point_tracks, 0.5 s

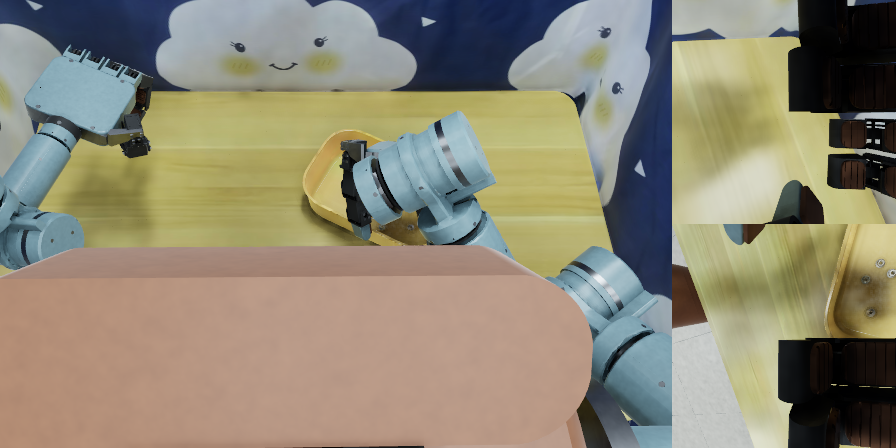R 76 -9 787, -12 92 38, -66 21 -72, 124, tips -76 -49 122, -116 -189 105, -91 -202 101, -14 -82 62, 5 -92 52. L -301 -146 826, -17 42 89, -10 -91 41, 20, tips -72 82 101, -70 109 105, -48 122 106, -12 82 60, 8 91 52. Camera 846, 1 -44 -90
0: (404.1, 134.1, 0.742)
1: (418.1, 207.7, 0.839)
2: (357.4, 228.8, 0.735)
3: (-0.076, -0.049, 0.122)
4: (-0.116, -0.189, 0.105)
5: (-0.091, -0.202, 0.101)
6: (-0.014, -0.082, 0.062)
7: (0.005, -0.092, 0.052)
10: (117.1, 71.1, 0.719)
11: (132.6, 113.9, 0.834)
12: (131.2, 136.8, 0.817)
13: (-0.072, 0.082, 0.101)
14: (-0.070, 0.109, 0.105)
15: (-0.048, 0.122, 0.106)
16: (-0.012, 0.082, 0.060)
17: (0.008, 0.091, 0.052)

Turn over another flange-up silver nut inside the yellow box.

0: (383.3, 151.3, 0.757)
1: (419.7, 211.3, 0.861)
2: (354.0, 255.1, 0.749)
3: (-0.077, -0.043, 0.123)
4: (-0.124, -0.202, 0.094)
5: (-0.099, -0.214, 0.089)
10: (117.0, 71.2, 0.719)
11: (132.6, 113.6, 0.834)
12: (131.1, 137.1, 0.817)
13: (-0.072, 0.082, 0.100)
